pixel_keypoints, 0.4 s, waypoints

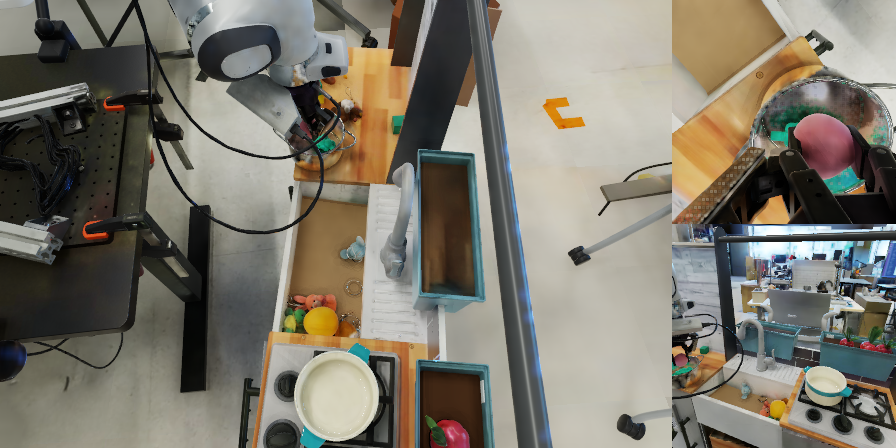R -56 -186 863, 8 40 91, -76 -57 31, 34. Camera 779, -1 -46 -89

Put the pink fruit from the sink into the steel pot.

R464318553476379553469371540
